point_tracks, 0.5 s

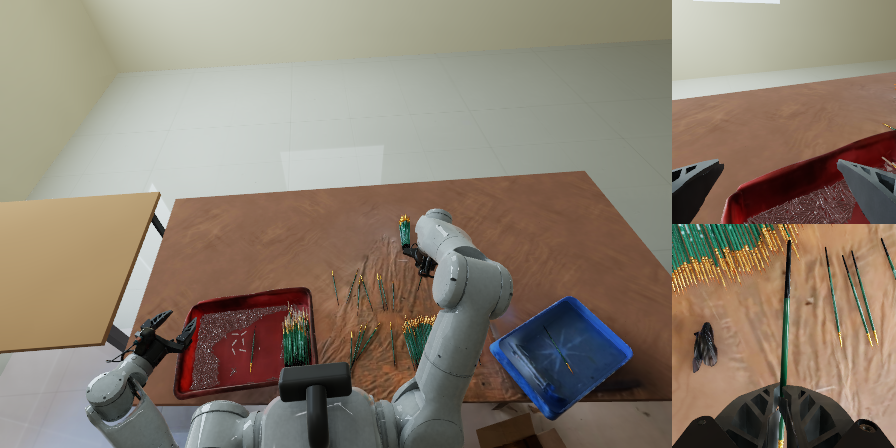R 292 143 1128, 9 52 85, -94 -25 25, 4. L -458 277 1009, 29 -52 80, 96 21 -21, 79. Camera 1152, -3 -65 -76
0: (429.6, 250.8, 1.026)
1: (427.8, 268.2, 1.125)
2: (420.7, 266.2, 1.131)
10: (152.1, 351.0, 0.912)
11: (195.9, 322.2, 0.999)
12: (167.2, 313.3, 1.019)

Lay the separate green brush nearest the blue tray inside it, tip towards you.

0: (435.4, 246.8, 1.005)
1: (433.1, 264.7, 1.105)
2: (427.1, 262.4, 1.111)
